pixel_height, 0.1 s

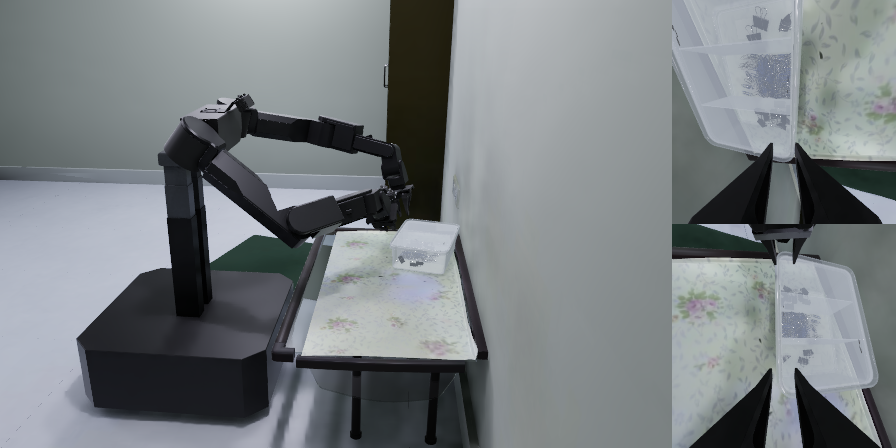R 182 690 1854, 39 76 51, 91 -23 -34, 25. L 244 691 2013, 25 96 -11, -90 28 33, 25. Camera 828, 0 34 94, 100 0 0

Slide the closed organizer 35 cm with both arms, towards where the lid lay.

R385233126490499487522 L398214123493505488522
